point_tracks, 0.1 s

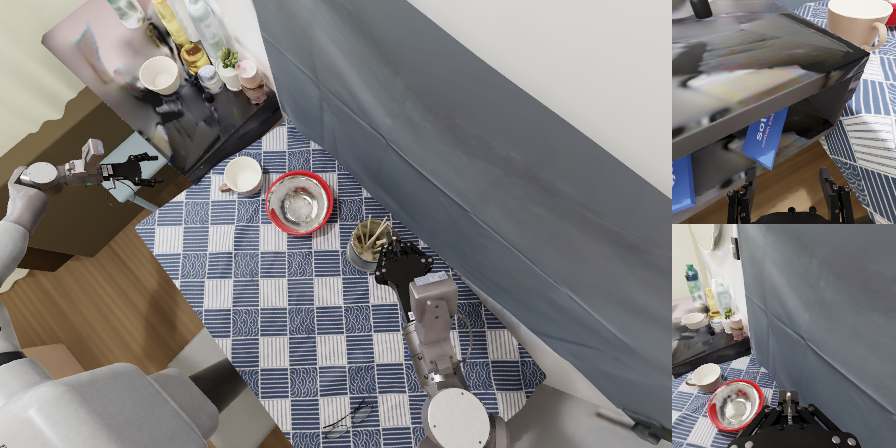R 90 22 537, -21 -83 52, 97 -23 3, 3. L -547 -166 1021, 83 -15 53, 31 93 -22, 69. Camera 997, 0 -23 -97
0: (417.5, 309.5, 0.475)
1: (385.4, 239.1, 0.537)
2: (399.2, 235.8, 0.538)
10: (109.2, 172.3, 0.957)
11: (159.1, 182.5, 1.012)
12: (153.4, 156.5, 1.031)

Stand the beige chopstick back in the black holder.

0: (417.1, 309.4, 0.477)
1: (386.0, 239.2, 0.539)
2: (398.0, 236.4, 0.540)
10: (109.8, 171.8, 0.957)
11: (159.7, 182.3, 1.011)
12: (153.9, 155.8, 1.031)
